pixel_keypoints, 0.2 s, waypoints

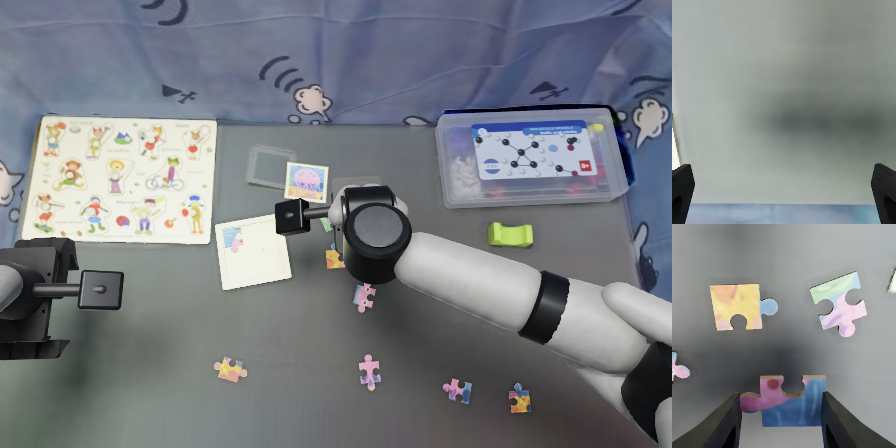R 28 10 703, -3 27 96, -7 -96 26, 38. L -343 101 598, -1 28 96, 3 96 -28, 89. Camera 743, 1 -29 -96

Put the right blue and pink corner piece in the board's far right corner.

R517473498514537498511485497 L168597500225685500236555500
